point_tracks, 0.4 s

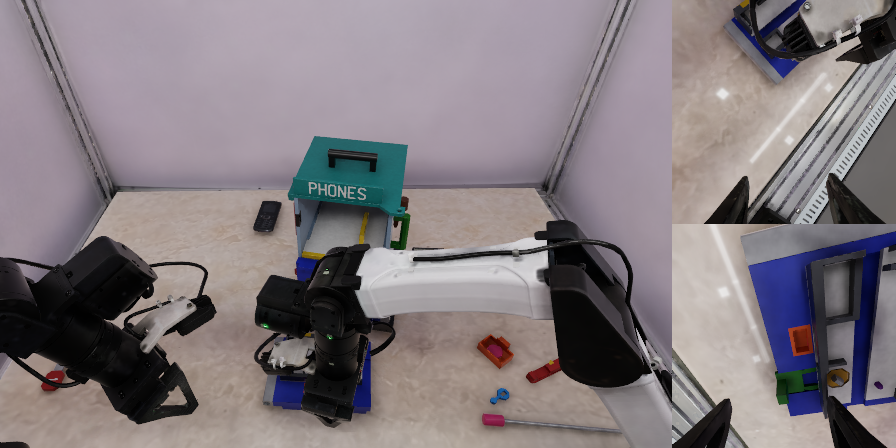R 1 253 640, 0 76 65, 24 -63 74, 75. L -200 211 545, 45 61 65, 67 25 -70, 59. Camera 664, 0 -76 -65
0: (337.1, 348.3, 0.562)
1: (328.5, 426.0, 0.605)
2: (343.8, 366.9, 0.675)
10: (101.0, 350.9, 0.467)
11: (191.0, 408.2, 0.517)
12: (164.9, 375.6, 0.572)

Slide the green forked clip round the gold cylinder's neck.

0: (338.7, 341.6, 0.569)
1: (331.9, 421.3, 0.609)
2: (343.1, 359.2, 0.684)
10: (101.0, 350.9, 0.467)
11: (191.2, 408.3, 0.517)
12: (164.9, 375.4, 0.573)
